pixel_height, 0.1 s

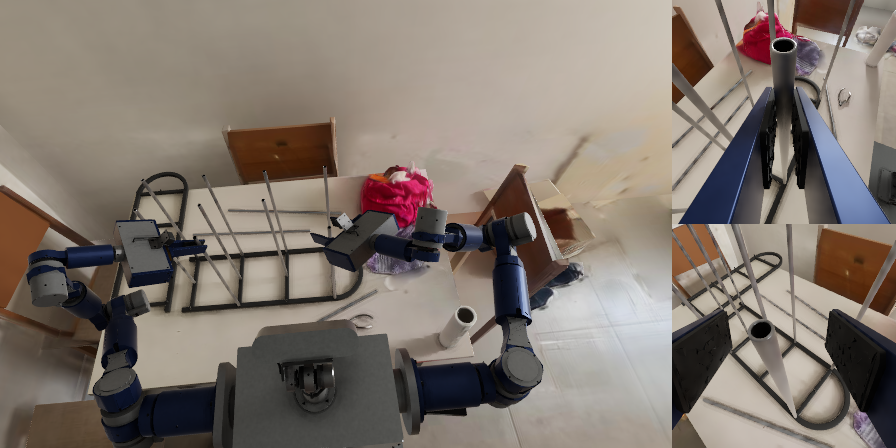R -47 804 497, -64 55 53, 68 10 73, 60. L -357 816 462, 72 57 40, 49 0 -87, 9. Camera 1228, -2 84 54, 100 3 0

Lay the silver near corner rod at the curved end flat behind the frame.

R332238407505496491499 L200247412500500500491
